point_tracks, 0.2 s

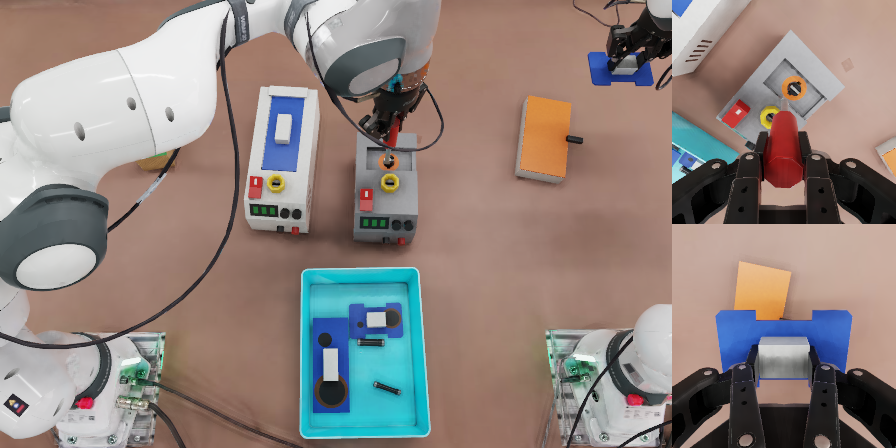R 554 -305 911, 2 32 95, 100 2 -3, 41. L 102 -172 870, 6 32 95, 76 -63 17, 27. Camera 1054, -1 -32 -95
0: (664.9, 19.0, 0.797)
1: (609.1, 64.5, 0.912)
2: (641.3, 64.9, 0.910)
10: (395.2, 91.7, 0.757)
11: (400.8, 122.3, 0.874)
12: (382.0, 137.6, 0.867)

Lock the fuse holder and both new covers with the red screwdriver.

0: (664.9, 19.0, 0.798)
1: (619.6, 64.7, 0.911)
2: (630.7, 64.8, 0.911)
10: (396.6, 87.8, 0.771)
11: (396.8, 120.2, 0.887)
12: (389.1, 127.1, 0.884)
